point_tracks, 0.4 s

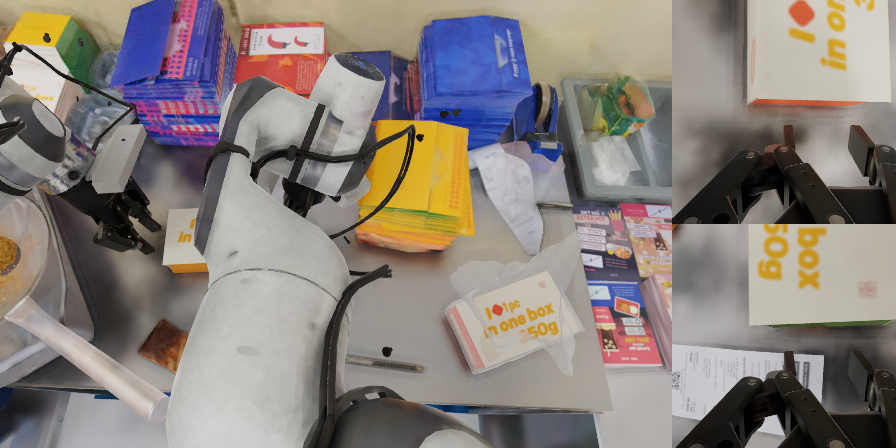R -93 14 770, -36 62 70, -5 -76 65, 46. L -328 24 761, 38 58 71, 4 76 -65, 46. Camera 753, 1 -41 -91
0: (304.7, 186.6, 0.686)
1: (283.4, 246.7, 0.748)
2: (284.6, 218.2, 0.791)
10: (97.6, 194.5, 0.675)
11: (146.1, 252.5, 0.740)
12: (154.8, 223.4, 0.782)

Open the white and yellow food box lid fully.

0: (305.0, 191.4, 0.683)
1: (283.0, 248.5, 0.751)
2: (284.0, 218.6, 0.791)
10: (98.9, 199.3, 0.672)
11: (148.7, 254.2, 0.743)
12: (156.5, 223.9, 0.782)
